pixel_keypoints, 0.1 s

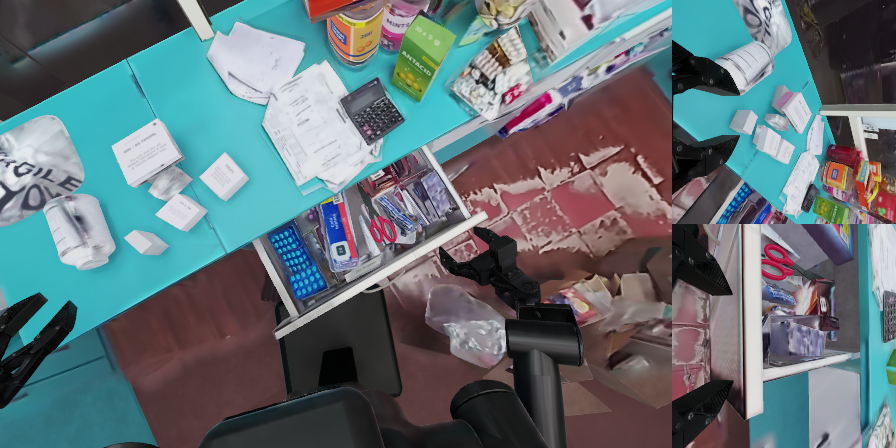R 324 34 859, -33 -51 79, 88 -47 6, 103. L -503 143 556, 20 -70 69, 97 22 -6, 55. Camera 769, -1 -14 -99

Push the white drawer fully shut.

R644549500594526500632494499 L157721500239625500204612499
